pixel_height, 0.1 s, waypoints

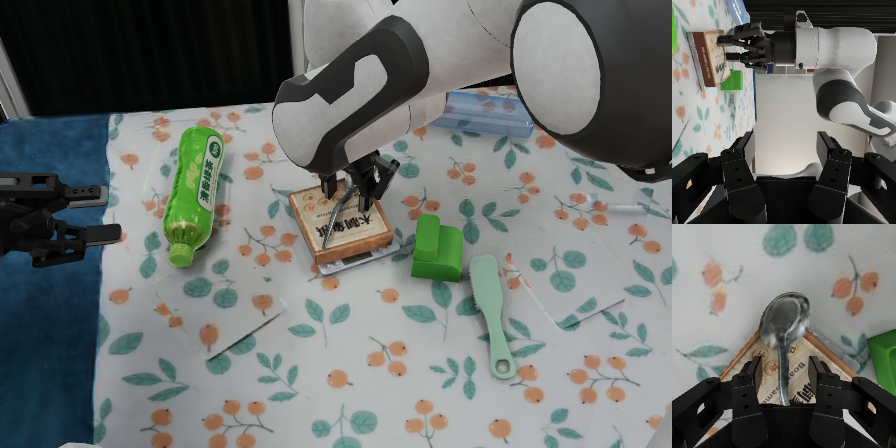R 15 801 665, 2 100 0, 88 -2 -48, 42. L -252 668 523, 99 0 11, 0 -100 0, 56. Camera 858, 0 79 61, 100 0 0

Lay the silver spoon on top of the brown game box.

R347195060500500502501 L100216191500500501499
